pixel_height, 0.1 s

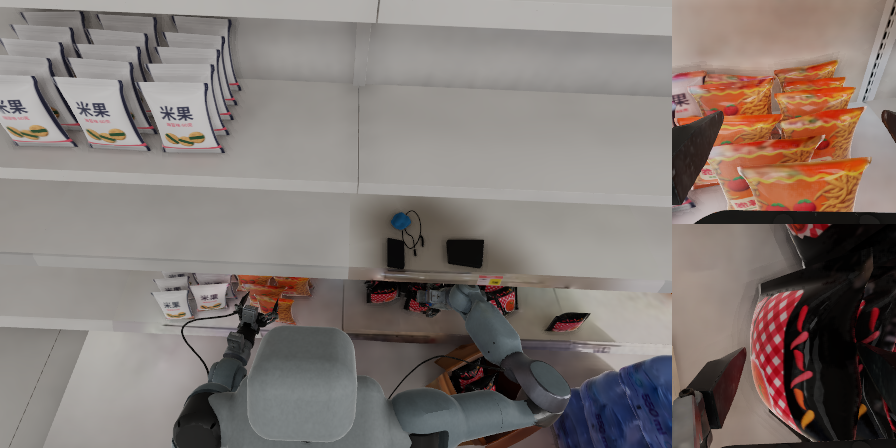R 366 1385 555, -22 92 33, 7 -32 94, 79. L -216 1217 504, 21 27 94, 98 -1 -22, 101. Camera 1602, 2 84 55, 100 -2 0

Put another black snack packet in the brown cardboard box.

R422301214500500500499
